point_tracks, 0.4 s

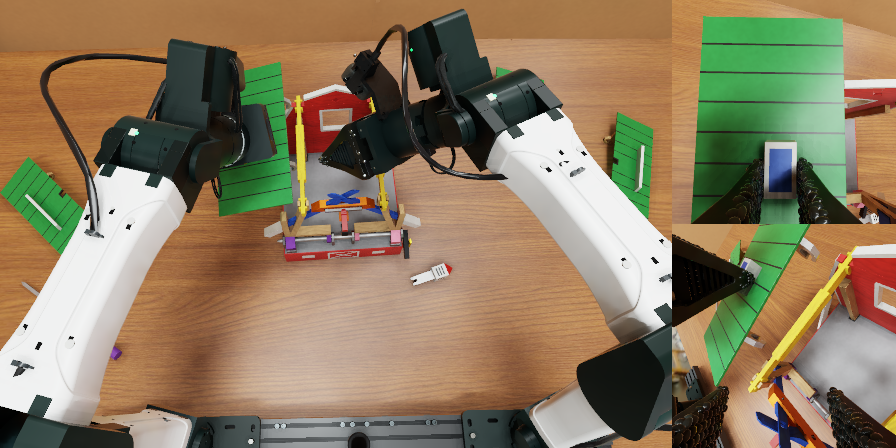R 10 -98 599, -72 10 69, 60 -42 68, 60. L -118 -126 626, 14 -27 95, 97 -17 -19, 20. Camera 789, 0 -35 -94
0: (419.6, 128.1, 0.516)
1: (324.8, 160.4, 0.572)
2: (360.2, 141.6, 0.627)
10: (217.1, 141.8, 0.511)
11: (264.7, 130.5, 0.622)
12: (237.9, 136.4, 0.629)

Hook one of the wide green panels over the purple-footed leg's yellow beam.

0: (419.8, 128.0, 0.517)
1: (324.9, 160.3, 0.572)
2: (360.2, 141.6, 0.627)
10: (225.6, 152.8, 0.505)
11: (270.6, 139.1, 0.615)
12: (253.3, 142.5, 0.621)
